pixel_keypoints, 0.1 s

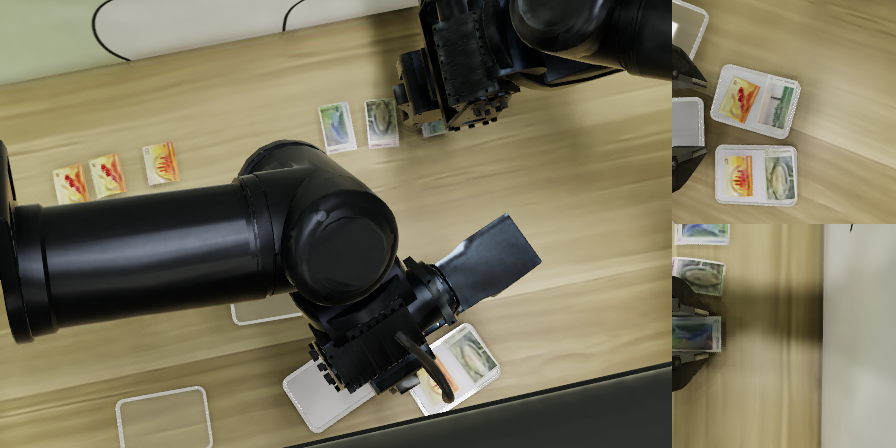R 95 -111 914, -2 12 99, 98 -20 5, 29. L 34 106 846, 0 18 98, 54 83 -15, 49. Camera 897, 0 -18 -98

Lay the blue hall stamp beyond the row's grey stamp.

R614280505565340504630322505 L575695503587753502544656502
